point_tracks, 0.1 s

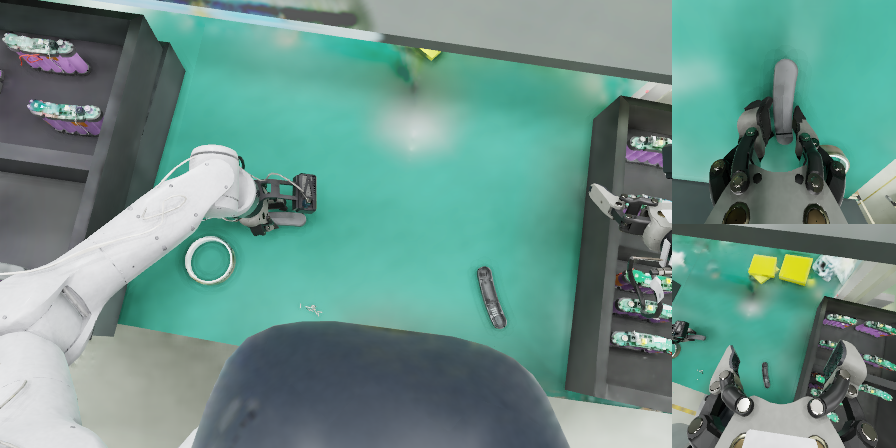R 402 -56 729, -9 -65 75, 100 -8 6, 121. L -125 -13 1073, 27 21 94, 3 98 -22, 25. Camera 1068, 0 -22 -98
0: (688.9, 243.1, 0.639)
1: (585.8, 186.3, 0.725)
2: (687.2, 178.7, 0.733)
10: (247.1, 202.8, 0.960)
11: (272.6, 228.7, 1.068)
12: (272.6, 206.6, 1.078)

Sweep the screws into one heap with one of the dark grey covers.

0: (688.9, 243.2, 0.639)
1: (585.8, 186.4, 0.725)
2: (687.1, 178.9, 0.733)
10: (246.7, 201.8, 0.965)
11: (272.0, 221.6, 1.076)
12: (272.0, 211.8, 1.080)
